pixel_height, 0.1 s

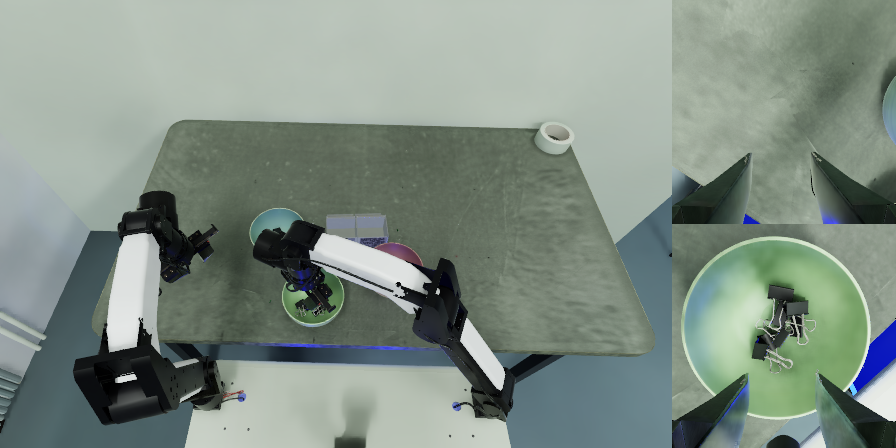R -53 802 362, 4 100 8, 63 4 -78, 39. L -301 759 408, 1 97 24, 76 -16 63, 35. Camera 922, 1 83 56, 100 -1 0

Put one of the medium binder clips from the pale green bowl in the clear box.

R310295113499500496499 L195265163500500500499
